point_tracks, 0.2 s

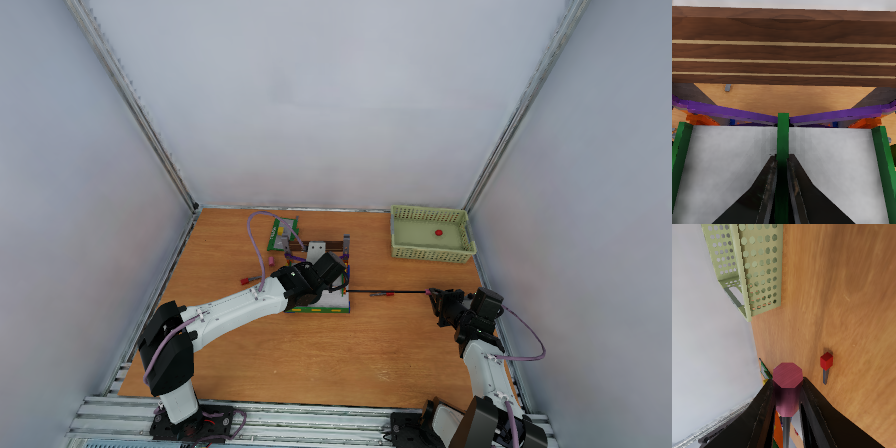R 287 205 827, -27 -28 92, -2 96 28, 16. L -61 134 828, 0 -12 99, 100 1 0, 7. Camera 895, 0 -63 -77
0: (460.1, 316.7, 0.716)
1: (433.3, 287.7, 0.822)
2: (432.0, 298.4, 0.832)
10: (312.2, 282.6, 0.709)
11: (320.1, 269.2, 0.828)
12: (311.1, 269.1, 0.828)

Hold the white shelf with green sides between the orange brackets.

0: (456.1, 317.2, 0.716)
1: (429.8, 290.5, 0.824)
2: (429.0, 296.5, 0.830)
10: (312.3, 282.6, 0.709)
11: (319.0, 269.2, 0.828)
12: (312.2, 269.2, 0.828)
